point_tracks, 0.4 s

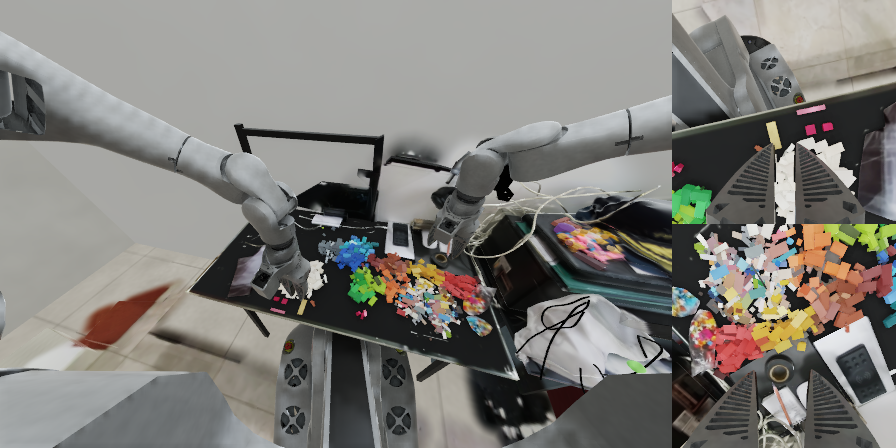R 357 84 634, 16 63 76, -69 -48 54, 70. L -120 216 578, 1 74 67, -90 -29 33, 26. Base. Camera 597, -1 -75 -67
0: (453.0, 226.8, 0.543)
1: (455.6, 256.5, 0.609)
2: (429.1, 241.8, 0.658)
10: (290.2, 272.1, 0.497)
11: (291.0, 291.1, 0.586)
12: (303.4, 297.3, 0.570)
base: (0.000, 0.000, 0.000)

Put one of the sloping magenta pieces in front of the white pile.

0: (453.1, 226.7, 0.543)
1: (455.9, 256.6, 0.609)
2: (428.9, 241.7, 0.659)
10: (310.1, 274.7, 0.491)
11: (308.5, 292.4, 0.583)
12: (320.1, 301.4, 0.561)
